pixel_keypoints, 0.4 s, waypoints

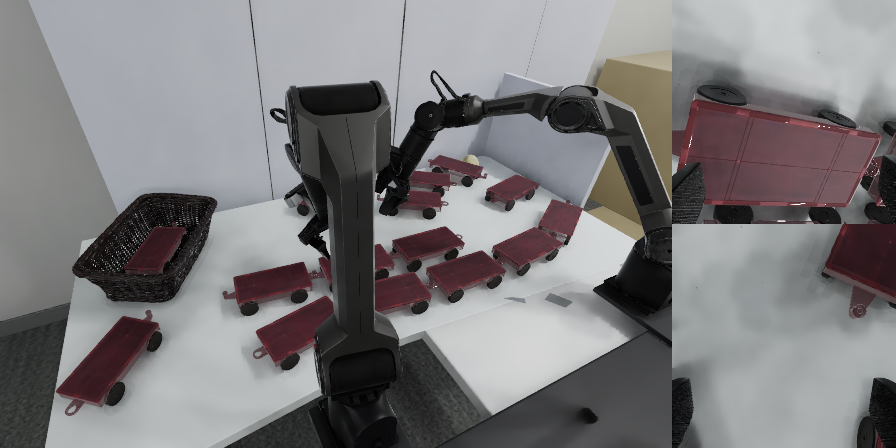R 111 -61 892, -42 75 51, -4 -58 82, 94. L 13 30 769, 27 68 68, 73 -61 32, 93. Camera 569, 0 -81 -58

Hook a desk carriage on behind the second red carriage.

R586388551568467552564433554 L519449527560492499508523557
